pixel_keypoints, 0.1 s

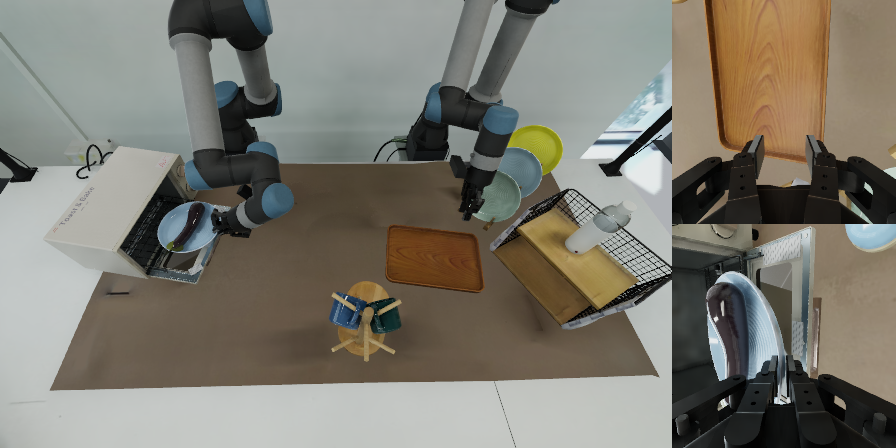R -346 18 911, -74 27 62, 65 51 56, 7. L 393 -38 930, -6 79 61, 11 -60 79, 38. Camera 901, 2 -56 -83

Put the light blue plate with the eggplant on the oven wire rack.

R378493520357507522362512516 L642429500626473500631489500
